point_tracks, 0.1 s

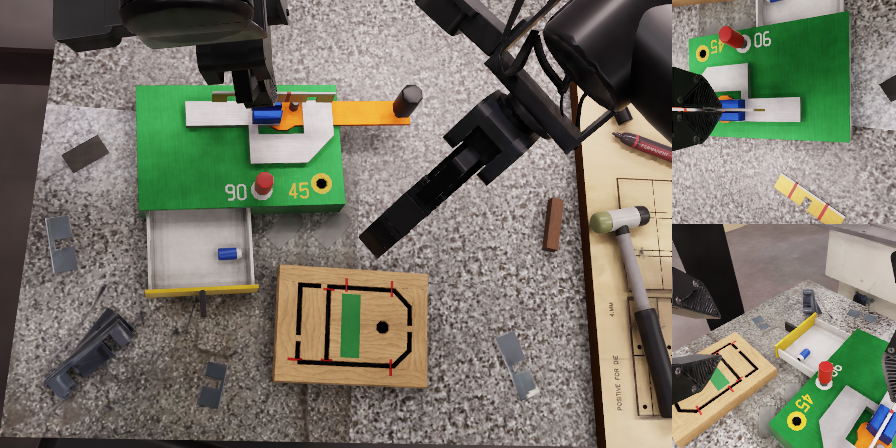R 43 9 755, -64 61 47, 38 -28 88, 34. L -72 -130 811, 8 21 98, -6 -98 21, 2. Camera 866, 18 -23 -96
0: (479.1, 147.2, 0.699)
1: (373.5, 242.2, 0.732)
2: (393.2, 225.2, 0.779)
10: (237.7, 37.9, 0.694)
11: (261.8, 79.3, 0.814)
12: (262.7, 100.8, 0.809)

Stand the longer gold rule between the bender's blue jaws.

0: (479.1, 147.3, 0.699)
1: (373.4, 242.2, 0.731)
2: (393.3, 225.2, 0.779)
10: (237.0, 42.7, 0.702)
11: (260.8, 85.1, 0.821)
12: (261.7, 104.2, 0.817)
